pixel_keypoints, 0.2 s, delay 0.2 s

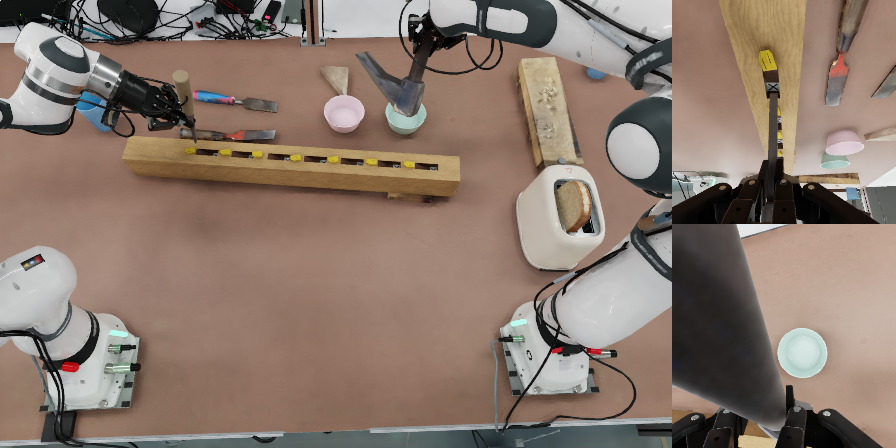R 207 -414 1039, -19 22 96, 97 15 16, 35. L -359 -250 1071, 73 33 60, 9 -91 40, 10. Camera 1073, 1 -43 -90

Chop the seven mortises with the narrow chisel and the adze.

R638182517614246512622247505 L345307481386347495383357500
